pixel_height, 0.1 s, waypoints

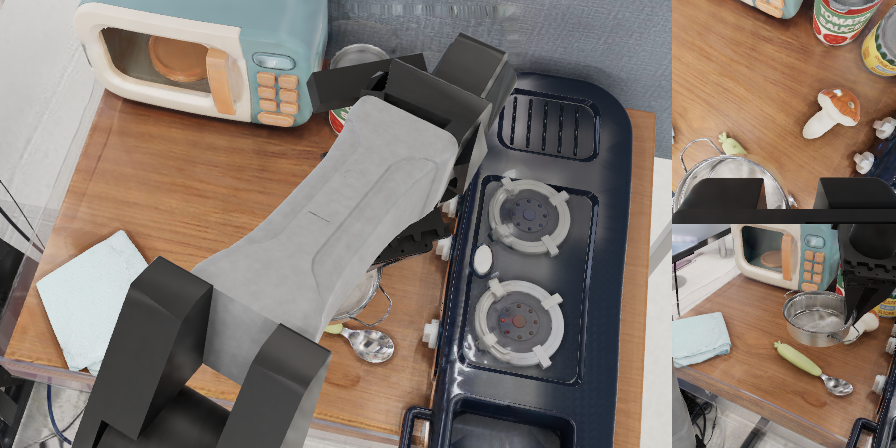R 33 720 319, -22 94 27, 94 13 30, 7. Camera 822, 0 90 44, 100 0 0

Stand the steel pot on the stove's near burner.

R435273102500509503493
